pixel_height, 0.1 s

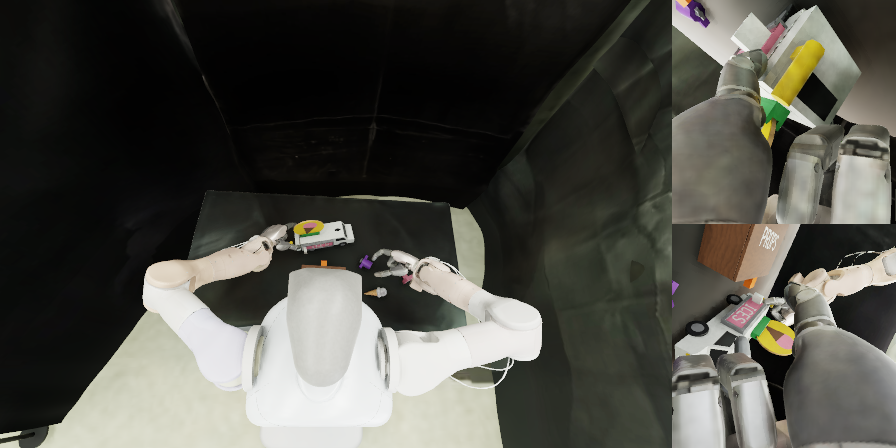R 183 1079 337, -83 51 -22, 6 -31 -95, 58, tips -54 -63 202, -50 -133 201, -22 -78 98, -3 -80 91, 16 -86 80. L -149 1137 480, 58 81 9, -17 2 99, 73, tips -54 57 198, -54 146 198, -25 79 97, -3 80 94, 15 86 83. Camera 1219, 2 90 44, 100 -2 0

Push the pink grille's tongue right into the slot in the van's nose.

R387272115504532485506t499502500i499498500 L296239081500500500481t500500500r500500500
